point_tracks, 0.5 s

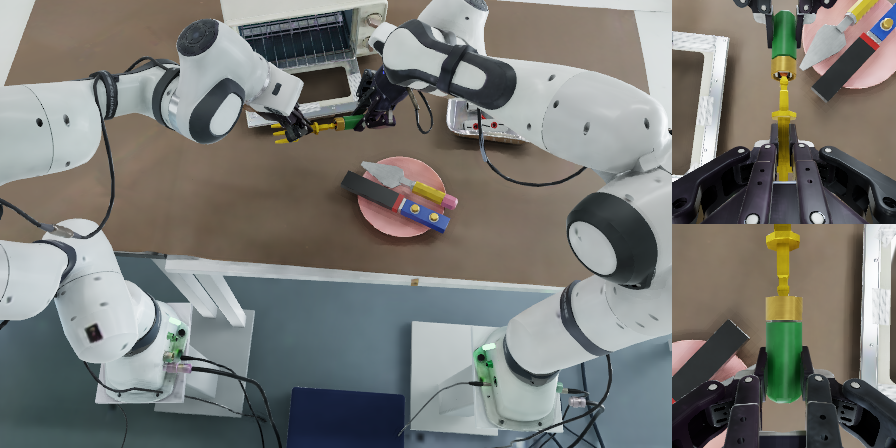R 47 -214 1132, -50 45 74, -26 -89 36, 26. L -62 -195 1097, 41 23 88, 28 89 -36, 12. Camera 1111, 2 -38 -92
0: (391.4, 84.0, 1.043)
1: (361.5, 130.1, 1.124)
2: (355.4, 111.8, 1.140)
10: (274.9, 101.3, 0.992)
11: (307.2, 133.5, 1.092)
12: (303.2, 120.6, 1.103)

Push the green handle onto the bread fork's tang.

0: (385.1, 85.4, 1.040)
1: (354.0, 126.5, 1.125)
2: (351.3, 118.5, 1.133)
10: (274.9, 101.6, 0.991)
11: (306.6, 131.4, 1.093)
12: (304.1, 123.1, 1.101)
